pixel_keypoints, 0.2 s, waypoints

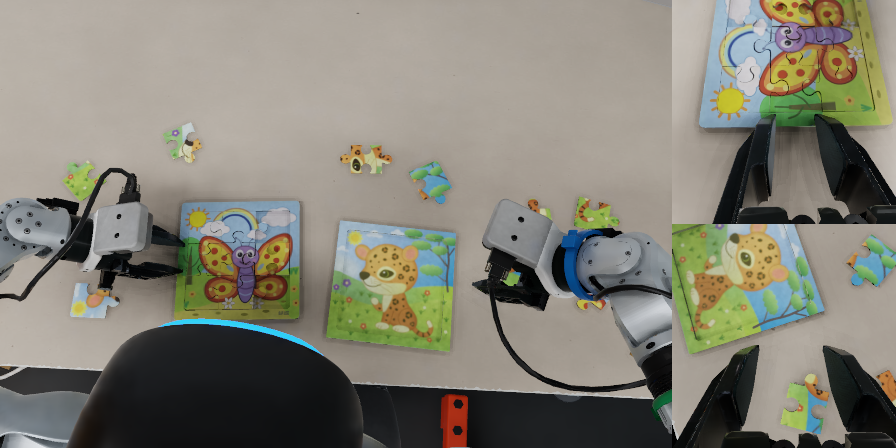R 173 46 643, -52 4 85, 42 -86 30, 49. L -193 39 678, 75 20 63, 1 95 -32, 29. Camera 672, 0 -31 -95

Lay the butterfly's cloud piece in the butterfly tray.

R779573491667605493691521493 L236528506336589505339526509
